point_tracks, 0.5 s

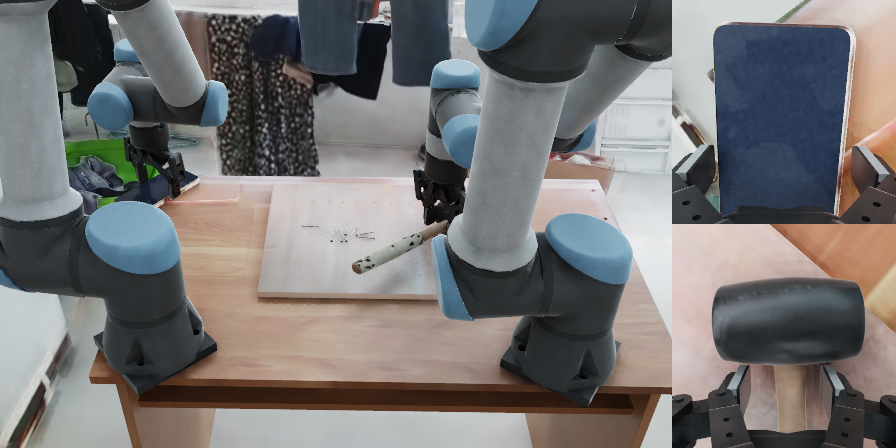R 188 -1 1321, 0 80 60, 61 48 -64, 46. L -354 -74 1472, -1 80 60, 81 36 -47, 85. Camera 837, 0 -80 -60
0: (446.6, 166.7, 1.249)
1: (428.0, 214.8, 1.342)
2: (453.8, 232.4, 1.300)
10: (149.9, 134.3, 1.401)
11: (177.2, 195.7, 1.448)
12: (140.8, 178.2, 1.497)

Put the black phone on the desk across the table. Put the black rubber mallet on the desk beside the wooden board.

0: (447.1, 169.2, 1.252)
1: (428.6, 217.3, 1.344)
2: (454.4, 234.8, 1.302)
10: (150.0, 135.8, 1.403)
11: (177.2, 197.1, 1.450)
12: (140.9, 179.5, 1.500)
